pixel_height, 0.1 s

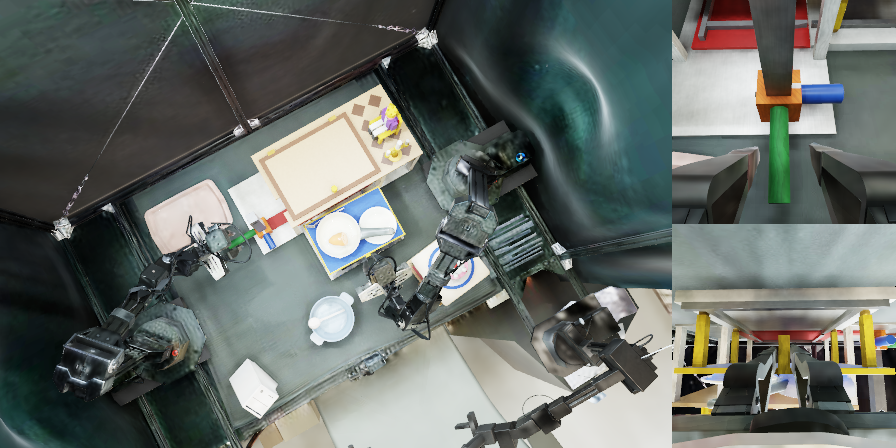R 91 1386 105, -41 47 78, -88 0 -47, 12. L -264 1379 144, 61 71 36, 49 1 -87, 35. Camera 1459, 0 99 14, 100 0 0

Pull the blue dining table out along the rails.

R370258072499499500492 L236241080500500500501
